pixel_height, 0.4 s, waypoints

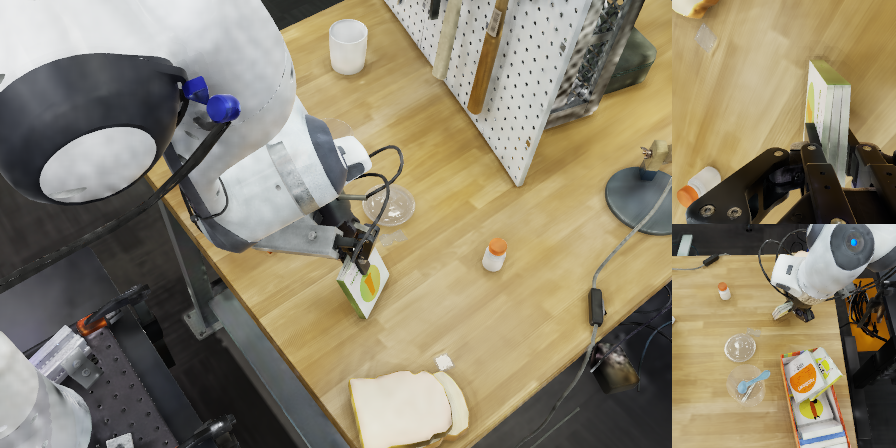R 31 864 547, 38 91 -14, -83 40 38, 18. Camera 944, 0 81 58, 100 0 0

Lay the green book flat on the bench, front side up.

R319278081487490463482
